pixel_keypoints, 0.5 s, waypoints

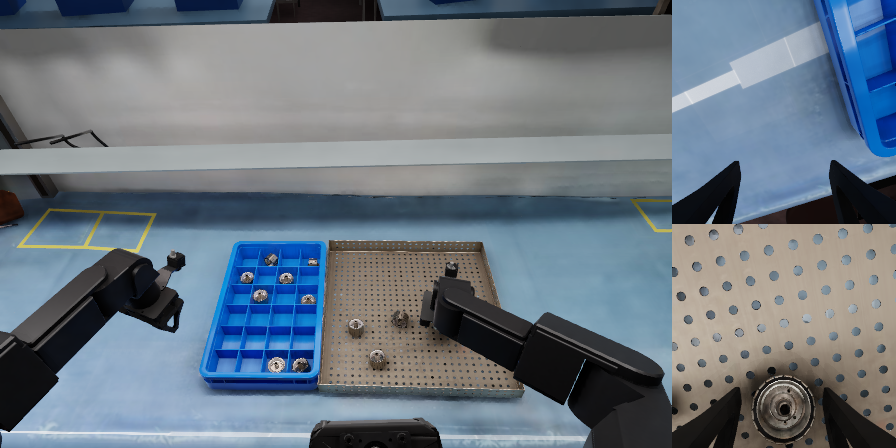R 237 223 953, 9 54 84, 97 15 -20, 53. L -347 195 849, 5 69 72, 91 26 -32, 59. Camera 843, -3 -73 -68

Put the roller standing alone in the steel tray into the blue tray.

R612619499601648494610650505 L303593500344657499311636502
